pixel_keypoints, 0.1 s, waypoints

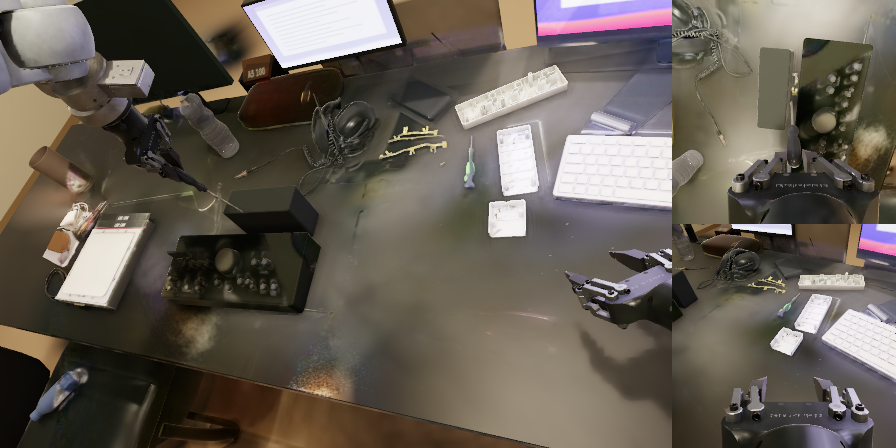R 309 50 527, -1 -17 98, 91 -42 -6, 56. L -275 -88 764, 22 42 88, -10 91 -41, 19. Camera 710, -41 -50 -76

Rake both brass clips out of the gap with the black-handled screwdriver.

R837618493729588495791544494 L300362506341431510345416500
